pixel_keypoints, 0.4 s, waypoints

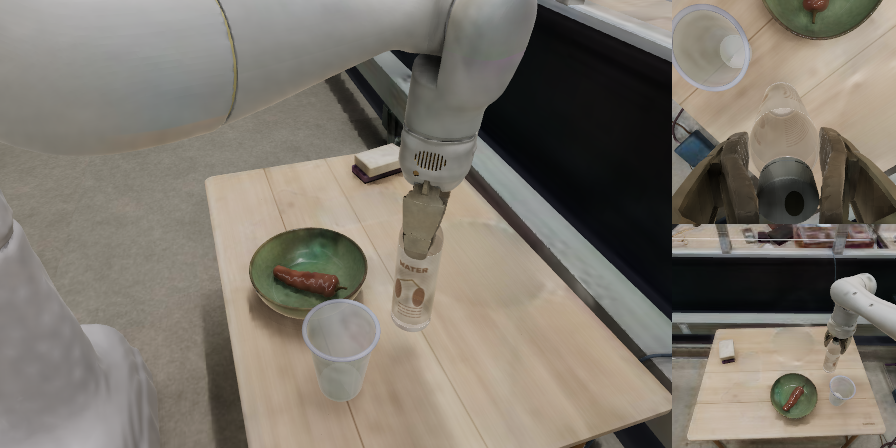R 110 16 604, 0 78 63, 37 -58 73, 55. Camera 621, 0 -78 -62

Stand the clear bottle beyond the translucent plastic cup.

R614486547597605567603580517
